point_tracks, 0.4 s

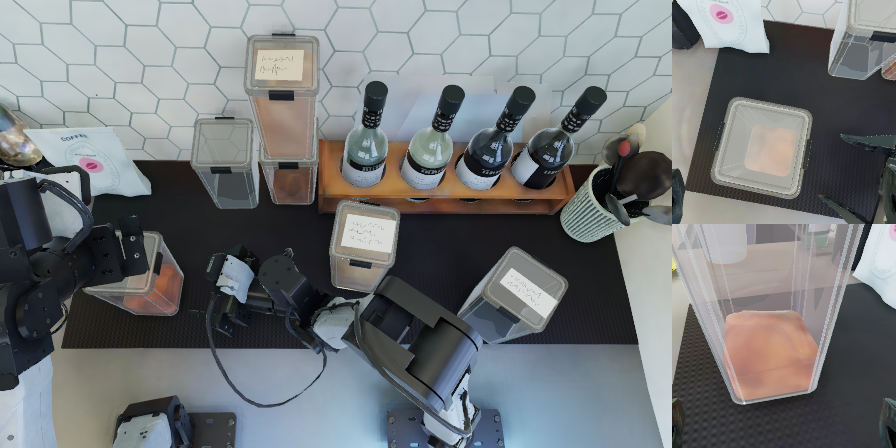R -227 109 808, -95 -10 31, 22 -89 40, 98. L -302 20 579, -15 -23 96, 98 -15 11, 98. Camera 881, 4 -41 -91
0: (268.4, 295.9, 0.771)
1: (195.2, 318.6, 0.785)
2: (217.8, 255.0, 0.832)
10: (53.9, 271.6, 0.464)
11: (144.3, 232.8, 0.586)
12: (46.8, 247.6, 0.572)

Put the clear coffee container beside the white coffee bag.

0: (265.7, 295.7, 0.807)
1: (195.2, 320.1, 0.814)
2: (214.0, 258.0, 0.862)
10: (45.7, 268.0, 0.450)
11: (137.5, 219.0, 0.568)
12: (36.4, 234.0, 0.555)
